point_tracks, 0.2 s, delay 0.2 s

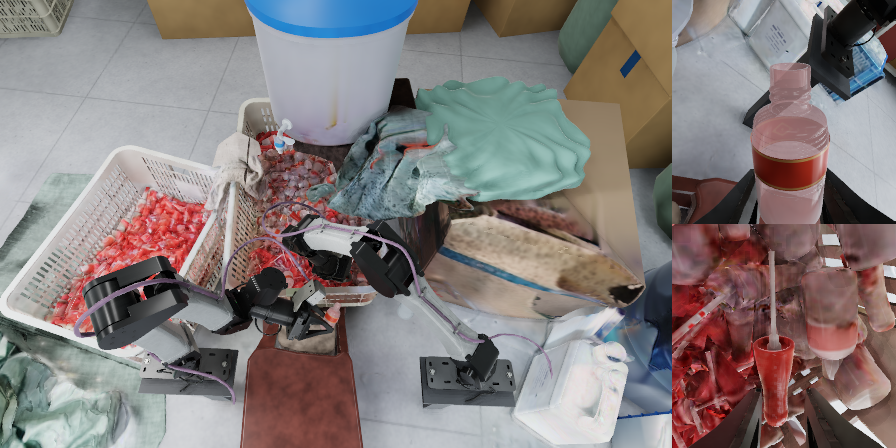R 23 151 1102, 43 49 76, 84 9 -54, 22. L -23 232 899, 89 34 31, 16 39 -91, 29. Camera 1324, 2 -50 -86
0: (324.8, 259.4, 1.012)
1: (337.9, 276.0, 1.114)
2: (350.4, 278.4, 1.091)
10: (277.7, 310.2, 0.863)
11: (327.8, 331.1, 0.877)
12: (324.8, 317.9, 0.922)

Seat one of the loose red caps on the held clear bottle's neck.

0: (326.5, 261.5, 1.022)
1: (338.5, 277.5, 1.126)
2: (351.3, 279.9, 1.103)
10: (277.8, 310.1, 0.863)
11: (326.9, 327.0, 0.890)
12: (325.6, 321.7, 0.909)
